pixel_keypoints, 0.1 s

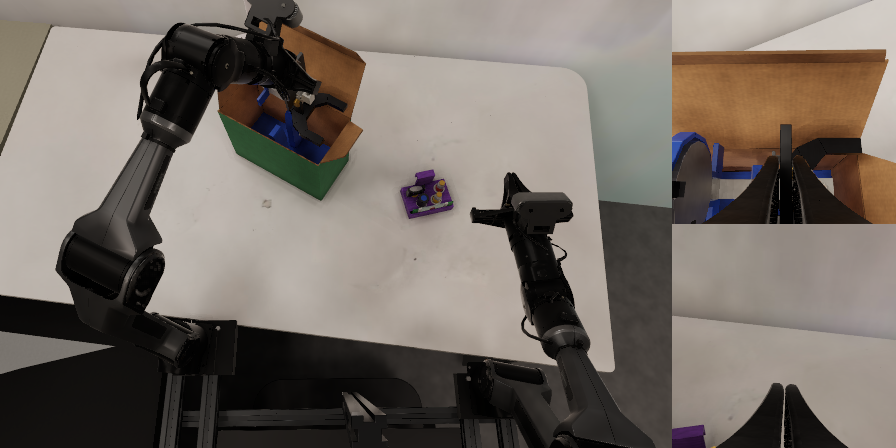R 310 -75 733, -1 -85 53, 100 -1 1, 0. L -73 -260 683, 35 -29 89, 85 49 -18, 6. Camera 878, 0 -34 -94

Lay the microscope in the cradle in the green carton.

R691525500668437500680437500 L419266521461279522451272520
